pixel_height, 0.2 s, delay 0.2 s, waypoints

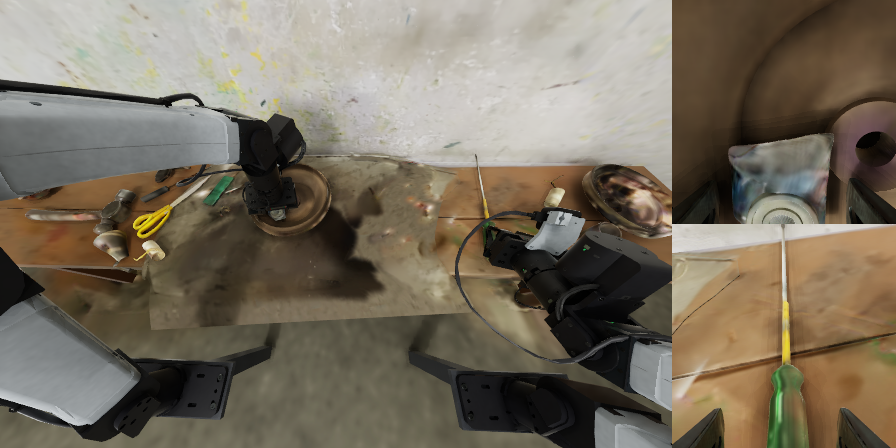R 373 389 183, 22 49 84, 97 0 -25, 57. L -163 413 272, -16 97 16, 96 12 24, 63. Camera 451, -1 88 47, 100 2 0

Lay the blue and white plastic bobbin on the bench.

R505233063499500499499 L276208038500500499496
